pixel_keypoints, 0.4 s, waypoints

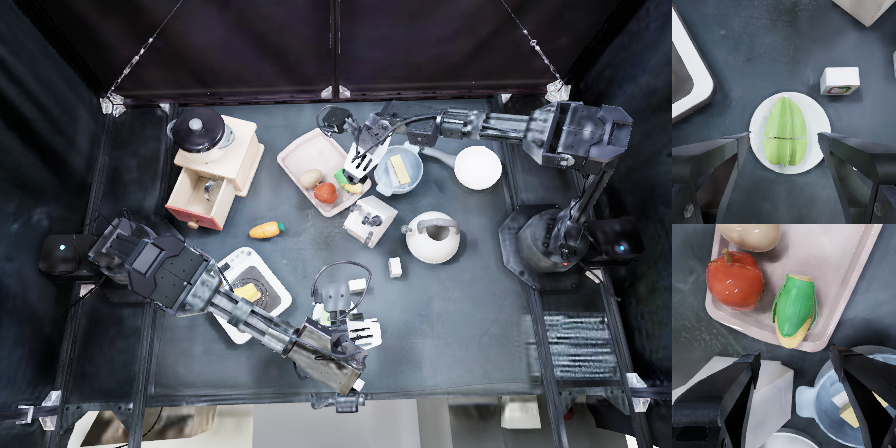R 49 -120 985, -23 33 91, 51 -76 40, 53. L -4 194 876, -11 -20 97, 99 -13 8, 53. Camera 974, 0 -34 -94

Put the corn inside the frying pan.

R536382499513436501527406498 L505683486519639488479647489
